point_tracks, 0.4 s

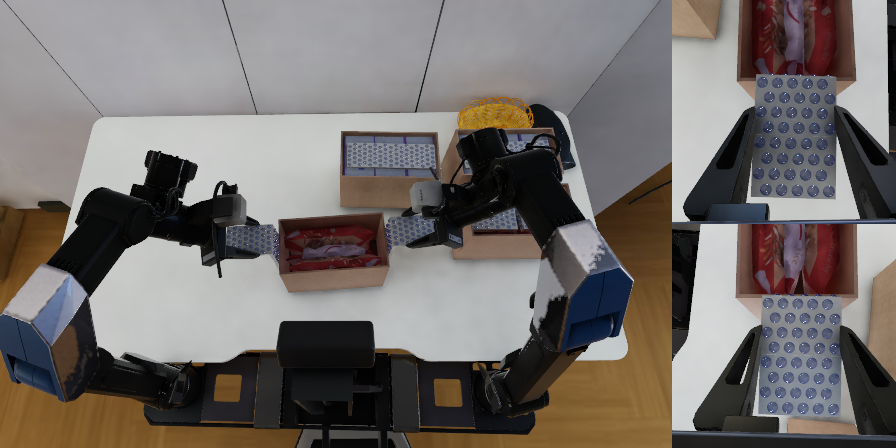R 132 9 730, -69 33 65, -6 -92 40, 55. L -147 26 724, 72 20 66, 8 92 -37, 56. Camera 861, -2 -38 -92
0: (472.4, 204.6, 0.652)
1: (413.8, 249.0, 0.715)
2: (408.1, 209.6, 0.745)
10: (186.1, 224.8, 0.644)
11: (252.2, 259.5, 0.709)
12: (251.9, 218.8, 0.738)

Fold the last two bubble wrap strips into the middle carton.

0: (433.7, 209.6, 0.652)
1: (378.4, 250.2, 0.718)
2: (374.4, 216.3, 0.742)
10: (226.0, 224.4, 0.648)
11: (287.6, 256.5, 0.715)
12: (286.4, 222.1, 0.740)
